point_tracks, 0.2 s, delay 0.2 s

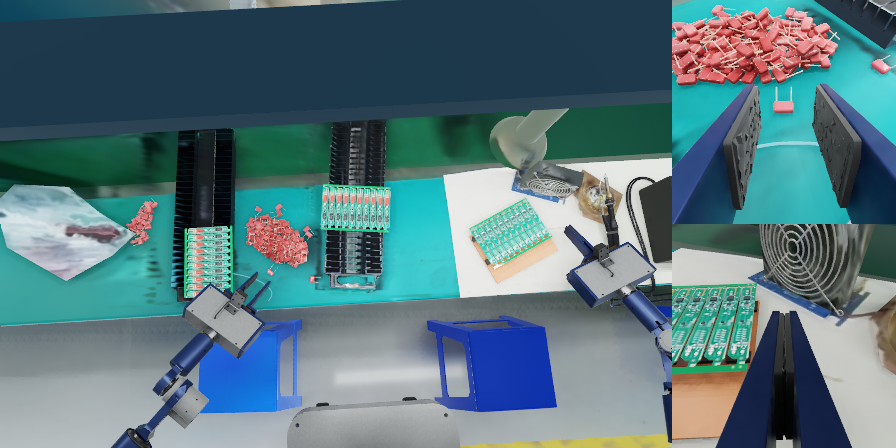R 559 20 1129, -39 -71 58, 90 -42 10, 0. L -180 138 1112, 47 -53 70, 82 56 -13, 28. Camera 1162, 0 -22 -97
0: (606.9, 270.9, 1.059)
1: (566.8, 233.9, 1.128)
2: (574.0, 230.4, 1.130)
10: (227.0, 317.2, 1.028)
11: (267.7, 288.8, 1.108)
12: (251.4, 277.0, 1.115)

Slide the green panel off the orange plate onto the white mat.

0: (606.2, 270.1, 1.058)
1: (566.3, 233.0, 1.127)
2: (573.6, 229.5, 1.129)
10: (227.5, 316.9, 1.028)
11: (268.0, 288.3, 1.108)
12: (252.2, 276.8, 1.114)
